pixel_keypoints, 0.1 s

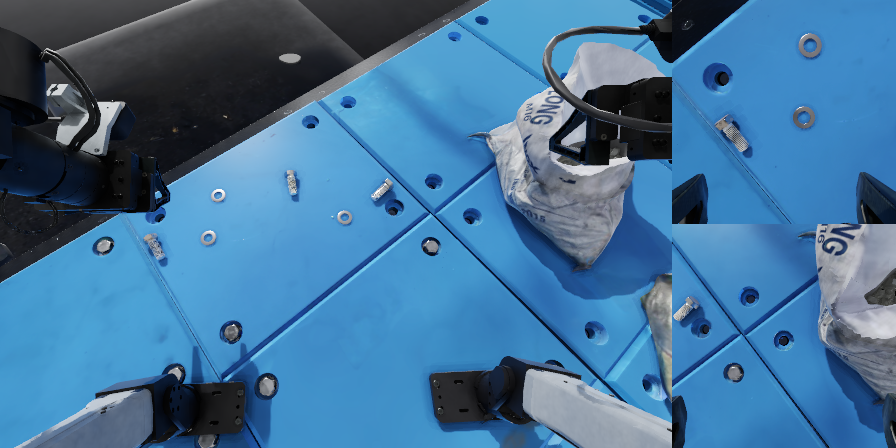R 295 -92 335, -5 -7 100, 100 -2 5, 98. L -278 -39 419, -2 9 100, 100 -2 2, 75. Camera 566, 2 -40 -92

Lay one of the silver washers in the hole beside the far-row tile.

L283449699360483642308487642
